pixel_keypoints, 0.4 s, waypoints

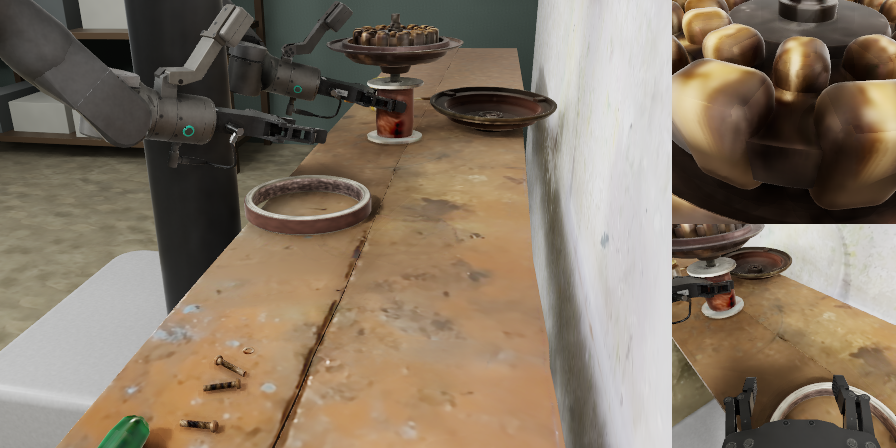R -45 -125 908, 80 2 60, 57 30 -77, 71. L 100 -210 1182, 96 17 23, 16 37 -92, 63. Camera 330, -3 -92 -39

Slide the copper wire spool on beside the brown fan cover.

R386345501448349502486370498 L490292524560320532550308519
